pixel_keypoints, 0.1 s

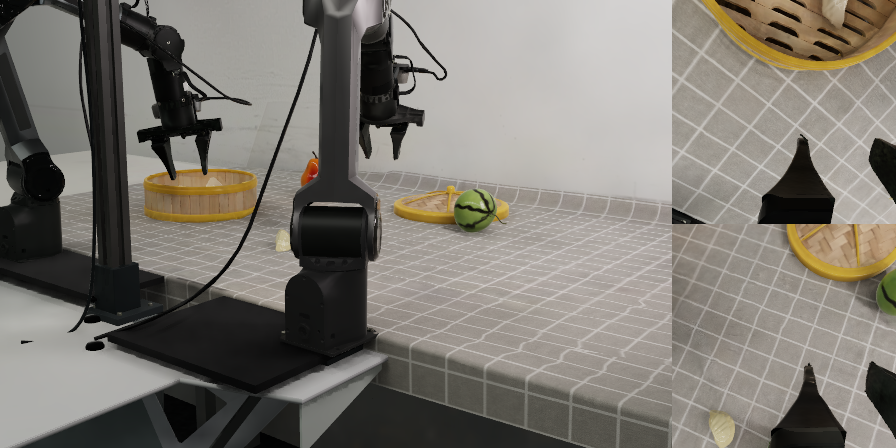R 76 -122 1373, 11 74 67, 96 10 -27, 41. L -257 -96 1469, 15 93 34, 99 -14 -3, 49. Camera 336, 0 -98 -22

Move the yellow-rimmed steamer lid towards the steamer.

R554295519544375525577379526 L339318500374414500333423500
